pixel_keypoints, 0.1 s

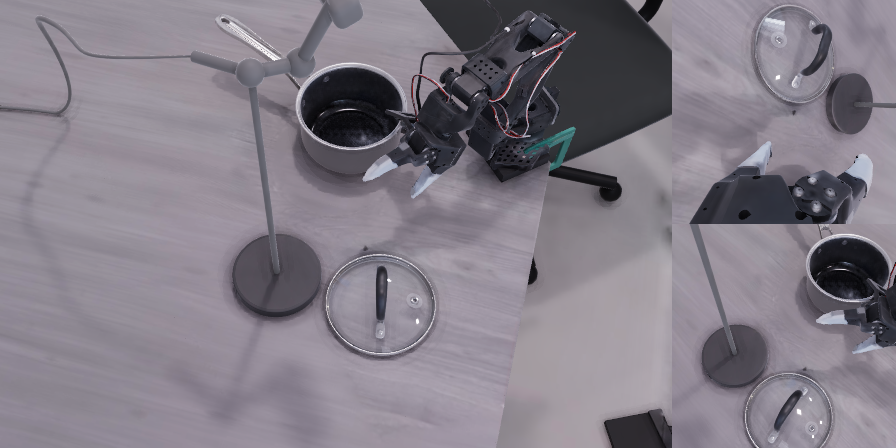R 93 -47 1085, -38 73 57, -85 -4 -52, 75. Camera 990, 0 -51 -86

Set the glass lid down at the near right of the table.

R594385469580502461533492482
